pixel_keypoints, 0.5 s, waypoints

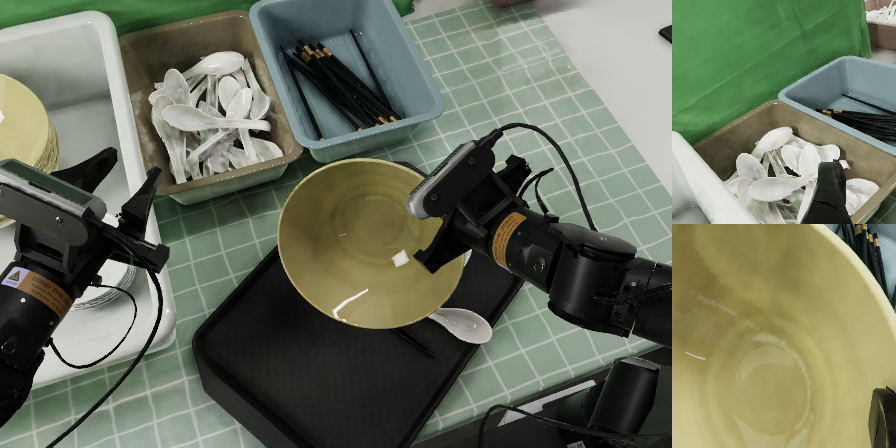R 107 -35 627, -41 -34 84, 70 -71 5, 4. L -195 -51 537, 31 -76 58, 91 41 5, 40. Camera 749, 0 -45 -89

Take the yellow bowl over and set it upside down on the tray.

R669474469587402455599380448 L288510579398428565356379580
